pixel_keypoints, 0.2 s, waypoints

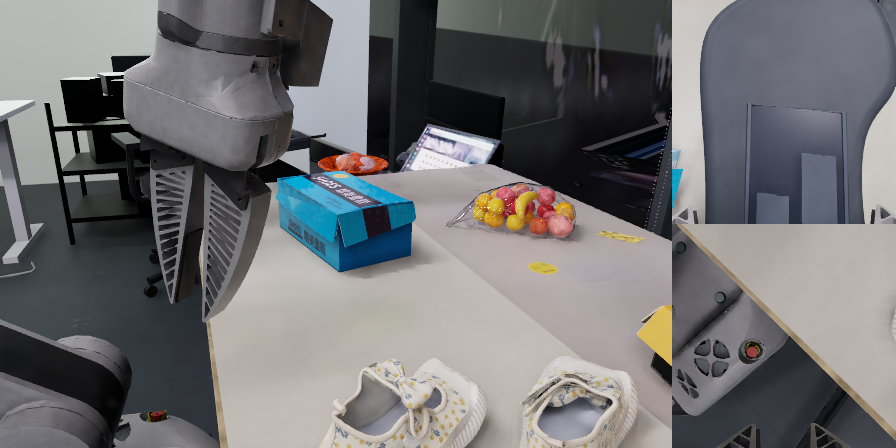R -100 49 389, -19 88 43, 85 37 -38, 23. L -147 -161 1041, -10 96 24, -70 -24 68, 84. Camera 358, 0 -94 -35

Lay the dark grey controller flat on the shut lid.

R378365501340579503389620498 L437281485417372476453381494
